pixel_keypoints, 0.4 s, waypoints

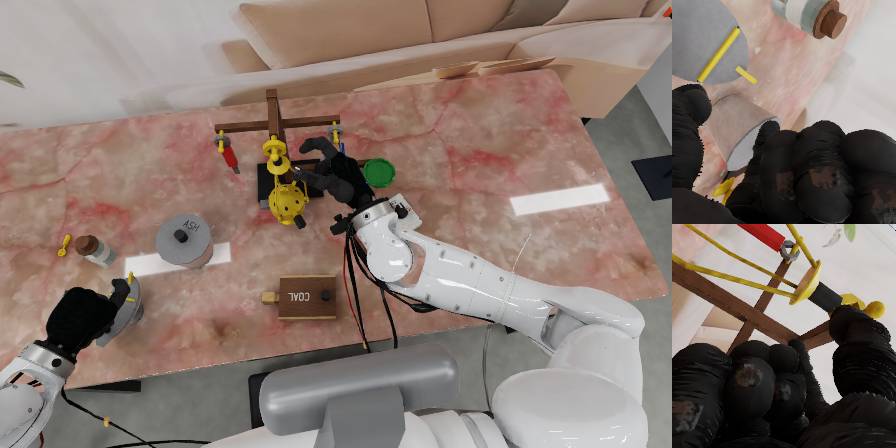R -64 -118 751, -95 -25 -16, -16 89 -43, 35, tips 7 -122 201, 6 -171 200, 8 -122 130, 21 -121 123, 31 -118 111. L -458 149 789, -5 2 100, 26 -96 3, 51, tips -19 110 192, -17 178 196, -1 122 125, 9 123 120, 18 125 100. Camera 914, 0 -41 -91

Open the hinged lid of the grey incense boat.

R526433500469388502463427499t500500500i500500500l500500500 L214673488259613487248671493t496496501i497504501r500500500l500500500
